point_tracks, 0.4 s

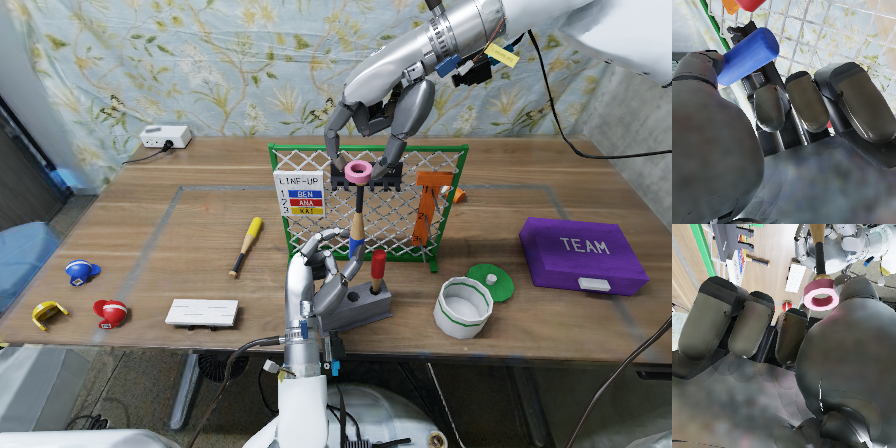R 34 -75 446, -10 84 54, 87 33 -36, 33, tips -54 -139 236, -54 -185 237, -22 -139 139, -2 -145 134, 13 -153 126. L 31 29 547, 82 -55 14, -51 -61 60, 19, tips -50 156 216, -52 188 218, -21 151 135, -3 156 125, 14 163 110. Camera 630, -2 -69 -73
0: (376.7, 67.8, 0.381)
1: (344.1, 161.6, 0.455)
2: (380.4, 172.7, 0.436)
3: (-0.054, -0.139, 0.236)
4: (-0.054, -0.185, 0.237)
5: (-0.022, -0.139, 0.139)
6: (-0.002, -0.145, 0.134)
7: (0.013, -0.153, 0.126)
10: (292.2, 285.1, 0.530)
11: (348.5, 234.6, 0.559)
12: (361.8, 250.2, 0.535)
13: (-0.050, 0.156, 0.216)
14: (-0.052, 0.188, 0.218)
15: (-0.021, 0.151, 0.135)
16: (-0.003, 0.156, 0.125)
17: (0.014, 0.163, 0.110)

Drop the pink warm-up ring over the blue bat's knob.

0: (377.5, 78.0, 0.387)
1: (356.5, 172.4, 0.455)
2: (370.1, 176.6, 0.448)
10: (292.4, 285.2, 0.530)
11: (351.8, 238.4, 0.553)
12: (358.6, 246.4, 0.541)
